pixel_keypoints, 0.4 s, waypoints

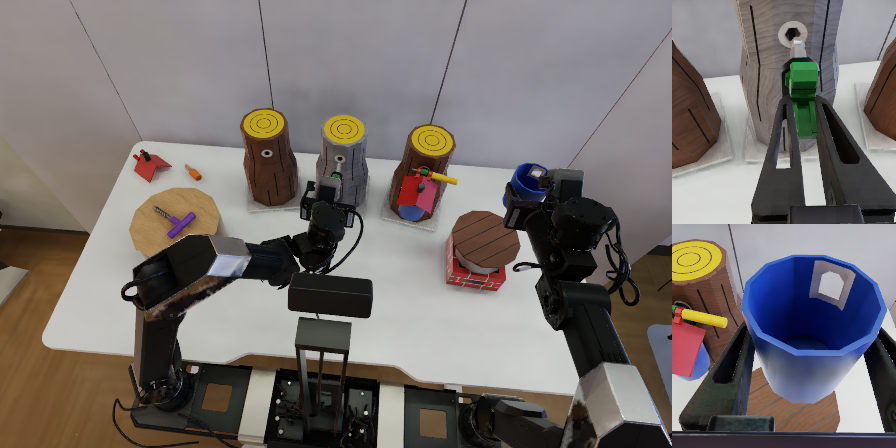R 339 -60 720, 8 -67 74, 100 8 -4, 63. L -5 -74 856, 17 -72 68, 98 18 -6, 14. Camera 865, 3 -55 -83

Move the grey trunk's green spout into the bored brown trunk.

R712520500679447499703449501 L485520501501454495492451495
